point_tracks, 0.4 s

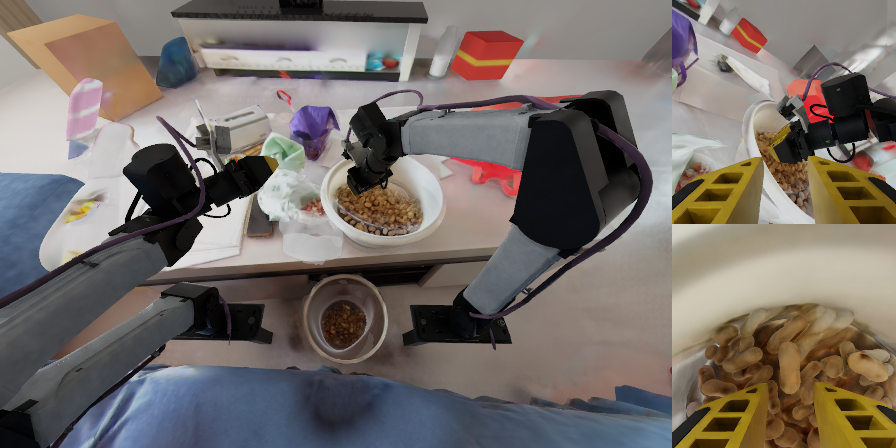R 71 -110 613, -19 22 96, 84 -47 27, 29. L -139 -123 454, 73 -52 44, 52 1 -86, 28. Camera 980, -1 -55 -84
0: (376.0, 165.5, 0.498)
1: (353.8, 189.2, 0.607)
2: (367.4, 182.1, 0.620)
10: (215.1, 191.5, 0.402)
11: (273.6, 163.3, 0.434)
12: (267.8, 168.4, 0.475)

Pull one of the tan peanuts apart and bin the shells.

0: (376.5, 165.1, 0.500)
1: (352.9, 188.8, 0.607)
2: (366.3, 181.8, 0.622)
10: (215.2, 191.5, 0.402)
11: (273.6, 163.3, 0.434)
12: (267.8, 168.4, 0.475)
